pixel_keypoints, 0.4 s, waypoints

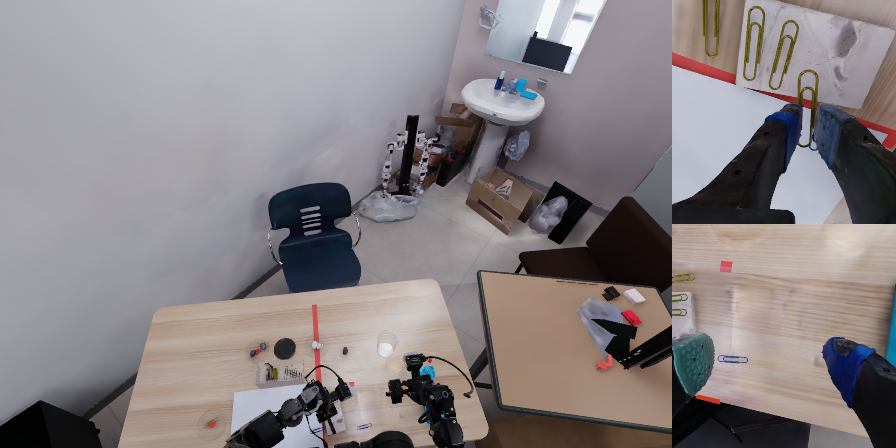R 193 483 1030, -31 25 92, 95 -1 32, 59. L -27 603 1096, 15 65 75, 44 63 -64, 8. Camera 1281, -3 -67 -74

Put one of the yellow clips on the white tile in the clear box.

R585750500551741499576735501 L483762493491779498489771492
